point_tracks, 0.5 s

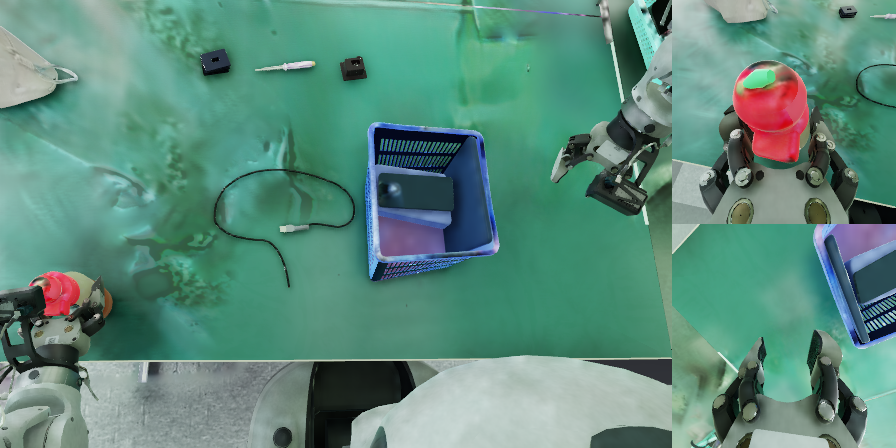R 398 -70 750, -26 54 80, -87 -49 5, 59. L -413 100 695, -21 -72 66, 98 -16 13, 71. Camera 853, 10 -26 -96
0: (627.0, 133.1, 0.653)
1: (592.4, 194.2, 0.748)
2: (550.4, 171.6, 0.751)
10: (56.9, 358.1, 0.616)
11: (103.2, 282.5, 0.701)
12: (42.0, 293.1, 0.689)

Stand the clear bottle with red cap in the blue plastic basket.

0: (627.9, 130.0, 0.650)
1: (593.1, 191.4, 0.746)
2: (550.7, 168.5, 0.749)
10: (57.1, 358.5, 0.615)
11: (89.8, 285.2, 0.698)
12: (56.0, 291.0, 0.692)
